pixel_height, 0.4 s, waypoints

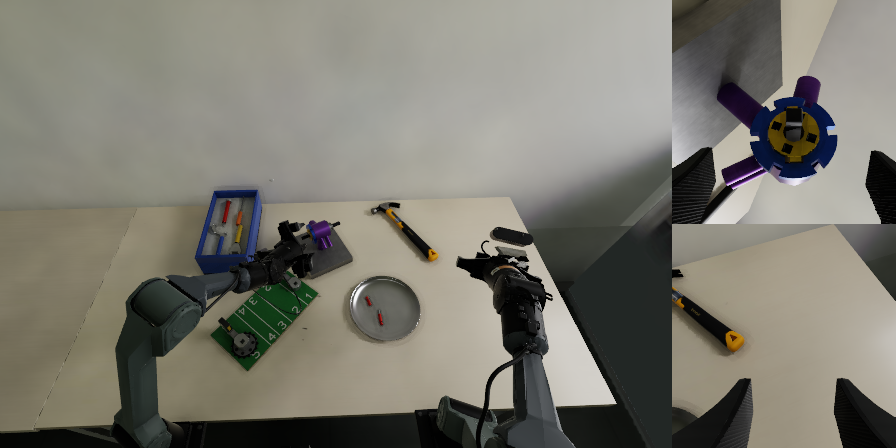R 349 630 414, 25 65 72, 94 1 -33, 47. L -93 762 577, 33 50 80, -29 -75 59, 86. Camera 895, 0 77 64, 100 0 0

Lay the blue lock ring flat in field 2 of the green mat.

R493263265500500500499 L310235113502498500500
